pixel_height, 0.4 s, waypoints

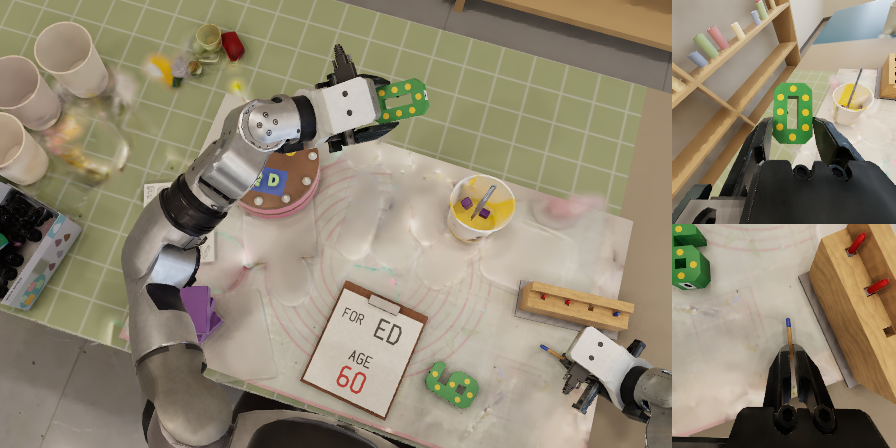R 310 912 52, -40 86 31, 59 -2 81, 4. L 58 715 331, 83 44 34, 20 33 -92, 42. Camera 924, 0 97 25, 100 0 0

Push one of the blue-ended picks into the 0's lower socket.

R570360020500500500496 L382113205493501499458
